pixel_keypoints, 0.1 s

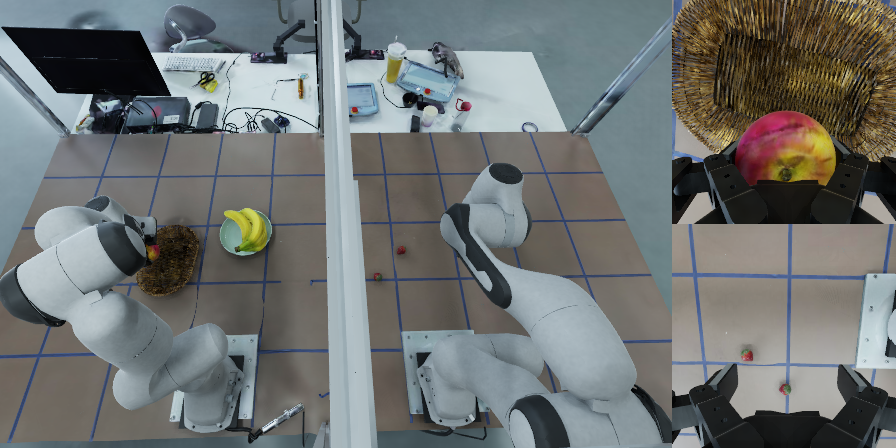R 355 49 1028, -1 48 88, 4 88 -48, 85. L -657 102 1235, -3 47 88, 22 86 -45, 64. Camera 1244, 2 -47 -88

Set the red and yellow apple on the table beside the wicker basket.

R634495500 L271518488290549496290532482
